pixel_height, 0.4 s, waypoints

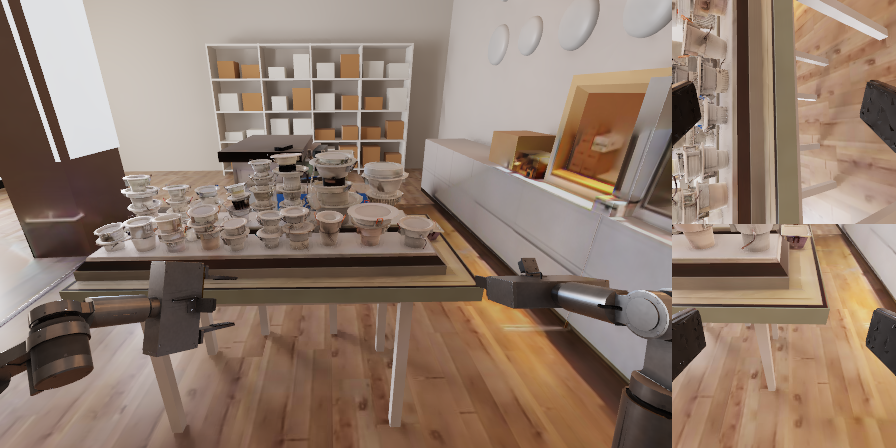R 361 381 599, -5 42 90, 100 2 5, 94. L -245 433 603, 48 46 75, -2 86 -52, 94. Base. Camera 487, 0 38 93, 100 1 0

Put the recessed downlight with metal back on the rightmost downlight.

R502242198508499500500 L240263145521527520500 B500500501
